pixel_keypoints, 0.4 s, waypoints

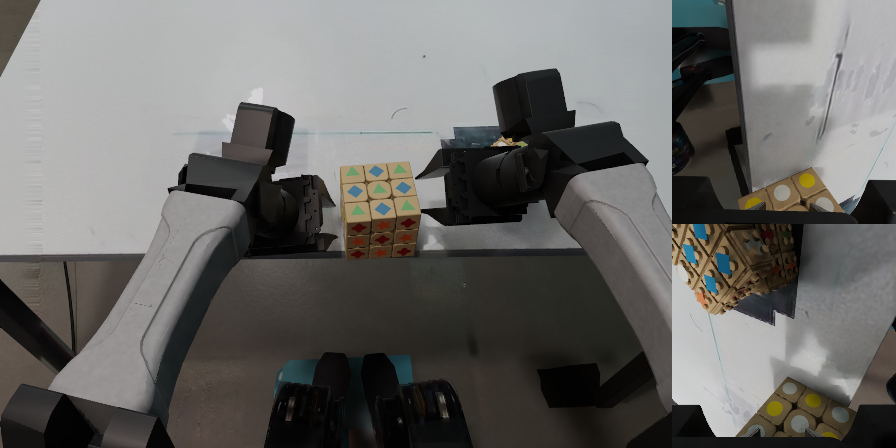R 112 -38 712, -28 7 96, 7 100 -5, 39. L -8 -4 725, 22 12 97, -6 -99 14, 38. Camera 629, -1 -59 -81

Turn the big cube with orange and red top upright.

R633446521584438519589501516 L472467497494452497498519500
